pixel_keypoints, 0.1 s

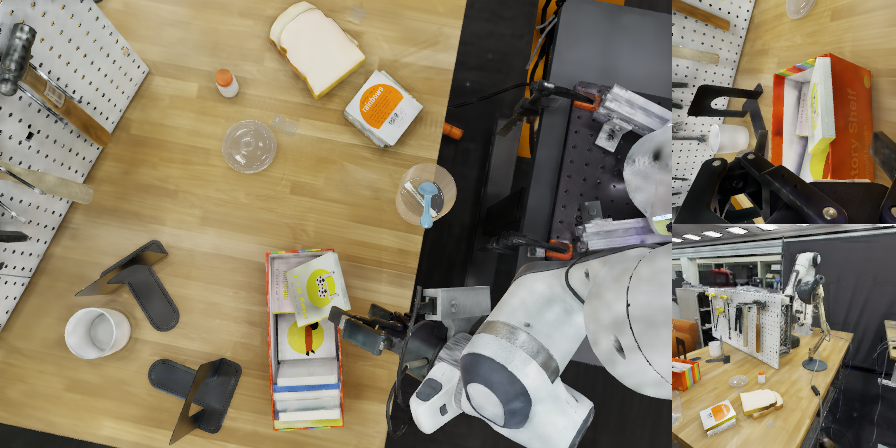R 23 125 919, -72 -32 61, 63 6 77, 87. Camera 1063, 0 -13 -99

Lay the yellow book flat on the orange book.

R584681508493632509541627510
